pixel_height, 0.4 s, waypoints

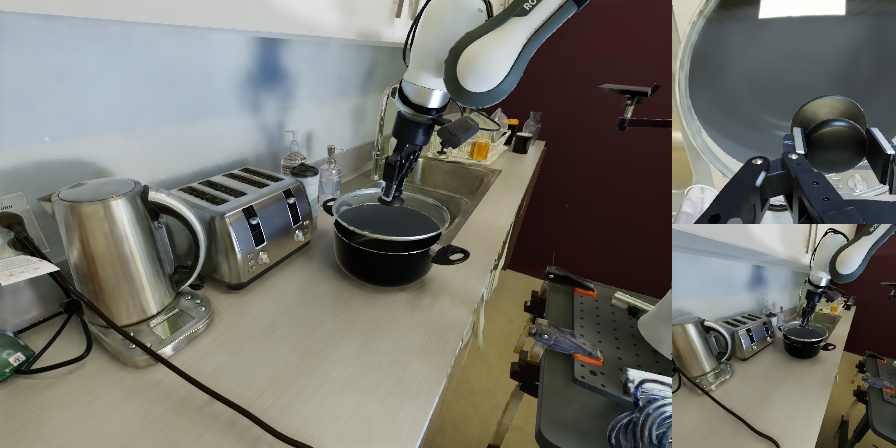R 127 253 642, -16 98 11, -56 0 -83, 46. Camera 450, 1 46 89, 100 -3 0

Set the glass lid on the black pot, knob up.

R391189196500500500460
